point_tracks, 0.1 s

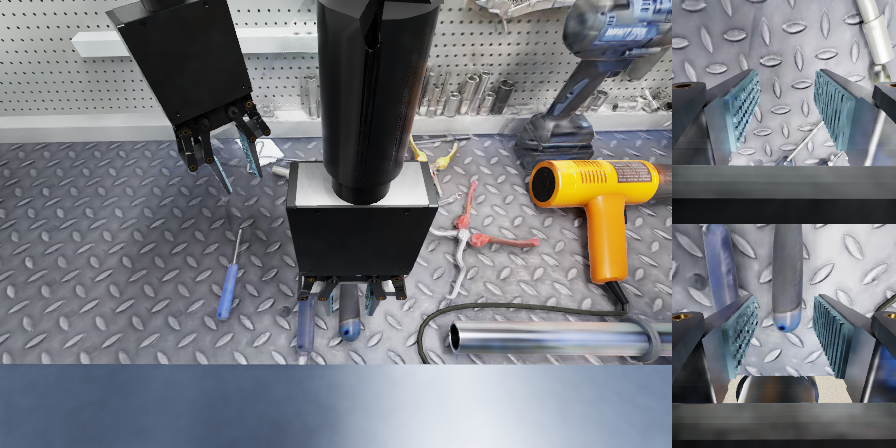R 16 91 371, 0 57 82, 100 -1 0, 38. L -132 -68 437, 6 59 81, 80 -51 31, 38. Base. Head 0 55. Camera 422, -1 -57 -82
0: (354.5, 250.2, 0.273)
1: (324.4, 302.6, 0.371)
2: (374.7, 302.2, 0.371)
10: (204.7, 93.4, 0.340)
11: (258.1, 164.5, 0.446)
12: (219.9, 184.0, 0.428)
base: (0.000, 0.000, 0.000)
head: (0.000, 0.961)

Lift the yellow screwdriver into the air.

0: (354.6, 250.2, 0.273)
1: (323.6, 302.5, 0.371)
2: (375.8, 302.1, 0.371)
10: (229.0, 81.8, 0.356)
11: (274.3, 151.4, 0.464)
12: (241.0, 174.1, 0.441)
base: (0.000, 0.000, -0.001)
head: (0.000, 0.959)
